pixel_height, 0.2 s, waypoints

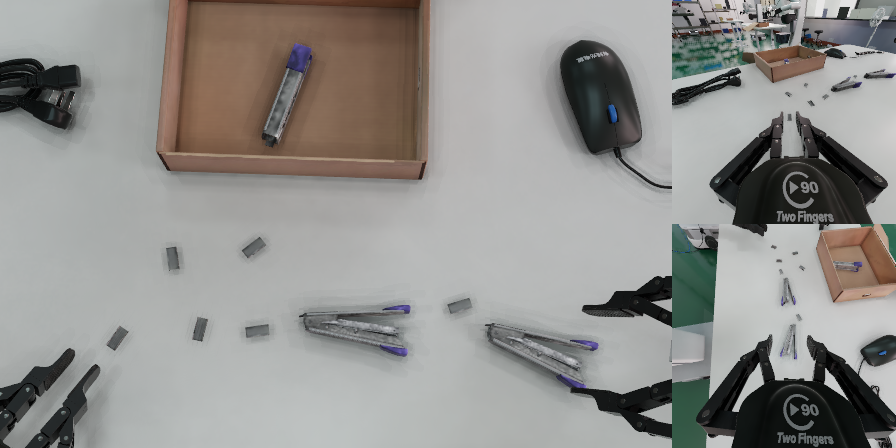R 191 740 86, -66 74 14, 21 0 98, 60. L -228 802 78, 50 36 79, 85 0 -53, 22. Camera 847, -1 97 25, 100 1 0

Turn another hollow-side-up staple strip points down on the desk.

R590351107500500500500 L092356031500502500501
